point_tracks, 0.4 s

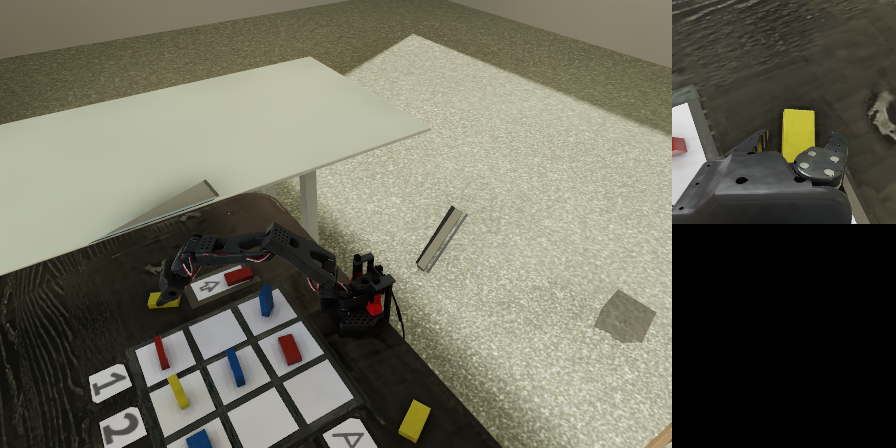R -342 138 868, -58 62 53, -14 -72 68, 49. Camera 703, 0 -77 -64
0: (185.3, 259.6, 0.804)
1: (158.5, 310.0, 0.844)
2: (163.2, 280.7, 0.892)

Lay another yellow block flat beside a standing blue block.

0: (186.1, 257.2, 0.811)
1: (160.0, 307.1, 0.853)
2: (164.8, 278.3, 0.900)
